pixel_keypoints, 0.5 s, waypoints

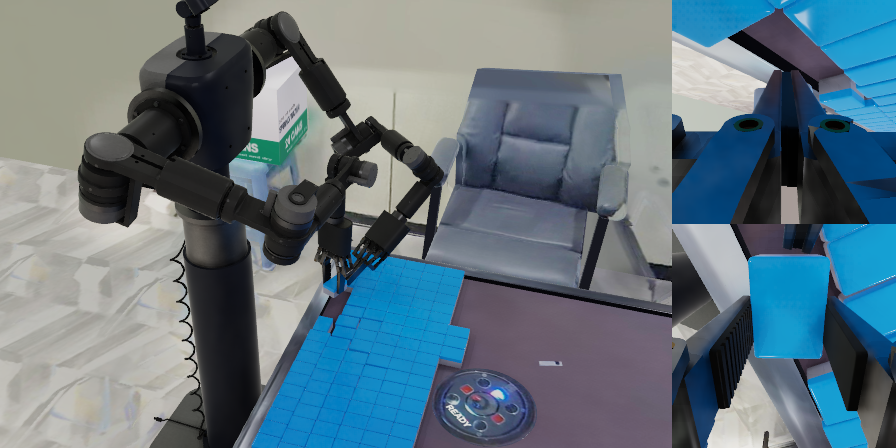R -6 149 1949, -2 83 55, 76 37 -53, 35. L 33 137 1982, -64 77 -3, 59 46 -67, 0. Camera 1293, 0 -83 -56

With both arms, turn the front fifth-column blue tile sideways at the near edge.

R498530499489587494506593504 L541523505512580505508574505
